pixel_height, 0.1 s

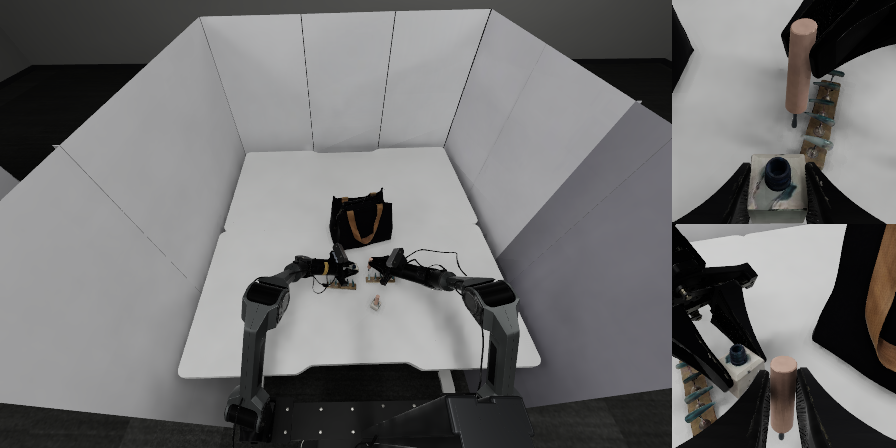R 124 849 507, -82 31 48, 50 0 86, 13. L 52 892 506, 81 53 26, 30 0 -95, 27. Camera 963, -1 78 63, 100 2 0

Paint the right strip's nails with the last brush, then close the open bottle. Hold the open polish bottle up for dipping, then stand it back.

R370256164500500499487 L353268072500500500473
